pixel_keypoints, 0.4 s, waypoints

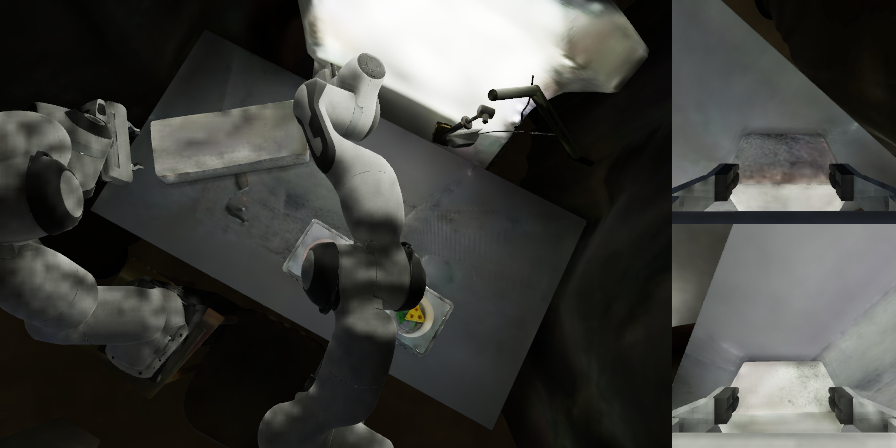R -44 -264 1316, -42 24 87, 16 97 -19, 77. L -509 -190 1300, 43 9 90, -16 -97 18, 77. Camera 1340, 0 -18 -98

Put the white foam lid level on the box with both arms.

R503325537481328534487382534 L273378538308367536312423535
